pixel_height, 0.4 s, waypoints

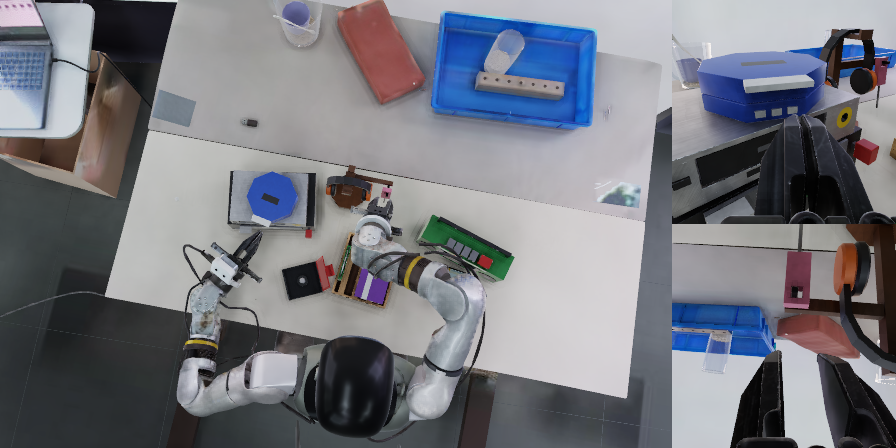R 98 1160 240, 23 70 68, -97 10 23, 18. L -160 1207 174, 62 -8 78, 79 0 -62, 0. Camera 1333, 0 99 16, 100 0 0

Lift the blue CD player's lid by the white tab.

R384201173500500500501 L257236128501499500500
